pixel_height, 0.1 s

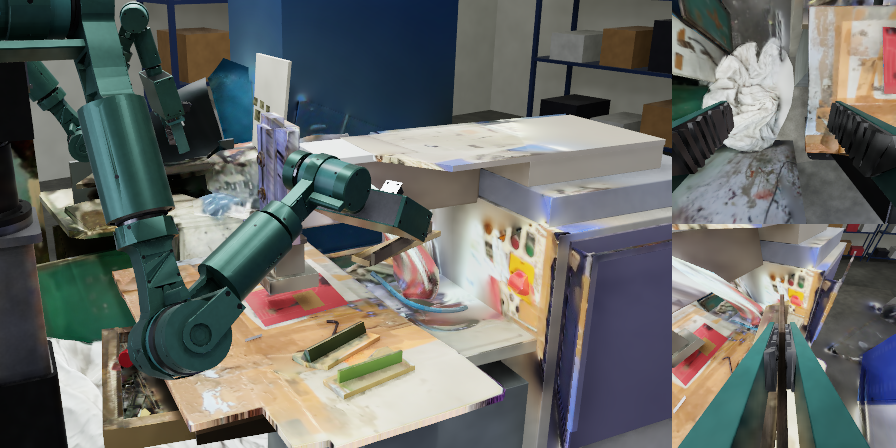R 108 389 1079, 51 50 70, 81 0 -59, 7. L -364 393 1684, 22 97 12, 44 2 -90, 80. Camera 651, 0 33 94, 100 0 0

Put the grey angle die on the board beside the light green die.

R408272207500516500493 L177143257
